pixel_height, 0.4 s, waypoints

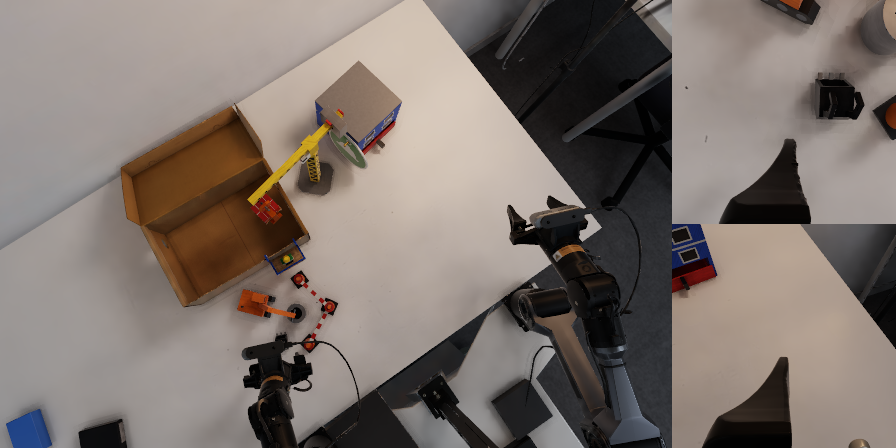R 400 871 177, -14 61 78, 98 -5 22, 77. L -125 1017 -148, -5 97 25, 98 1 19, 69. Camera 1088, 0 99 16, 100 0 0

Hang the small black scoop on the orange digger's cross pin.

R531207217500500500499 L281358058500500500483
